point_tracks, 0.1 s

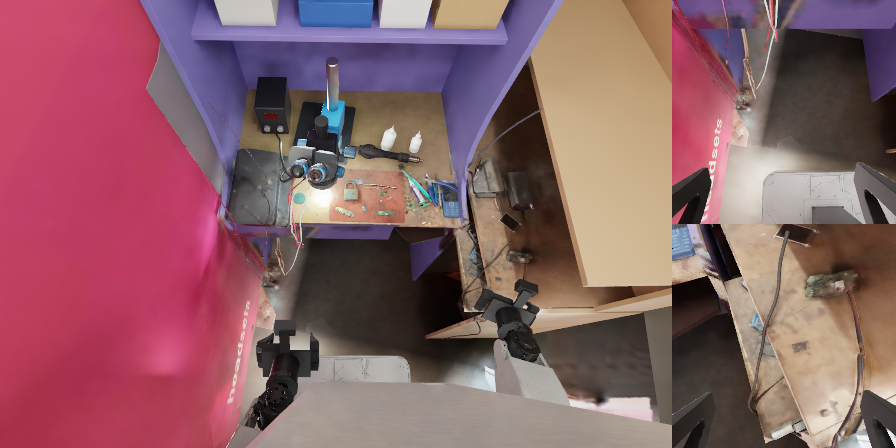R 447 190 892, 28 -40 87, 93 35 -14, 89. L -105 270 787, 0 -31 95, 100 1 0, 89. Base. Camera 992, 0 -38 -92
0: (510.2, 324.5, 0.787)
1: (482.1, 287.1, 0.899)
2: (522.6, 302.4, 0.884)
10: (284.0, 375.2, 0.673)
11: (314.7, 338.1, 0.787)
12: (268.8, 337.6, 0.787)
base: (0.000, 0.000, 0.000)

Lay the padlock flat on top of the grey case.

0: (510.1, 324.6, 0.787)
1: (482.0, 287.2, 0.899)
2: (522.6, 302.4, 0.884)
10: (284.1, 375.2, 0.673)
11: (314.9, 338.1, 0.787)
12: (268.9, 337.5, 0.787)
base: (0.001, 0.003, 0.020)
